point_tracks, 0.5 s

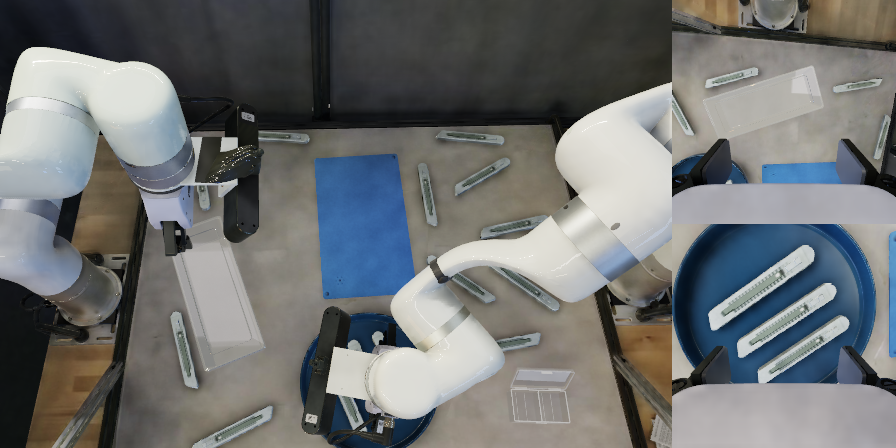R 72 261 845, -3 30 95, 16 -94 30, 89. L -222 -12 733, -13 36 92, -8 -93 35, 89. Camera 978, -1 -43 -90
0: (388.6, 380.4, 0.731)
1: (375.1, 414.9, 0.829)
2: (383.8, 347.4, 0.861)
10: (167.1, 179.2, 0.622)
11: (182.9, 181.7, 0.752)
12: (181.2, 251.6, 0.714)

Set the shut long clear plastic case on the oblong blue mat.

10: (174.7, 175.3, 0.641)
11: (191.6, 181.0, 0.771)
12: (183.6, 248.3, 0.729)
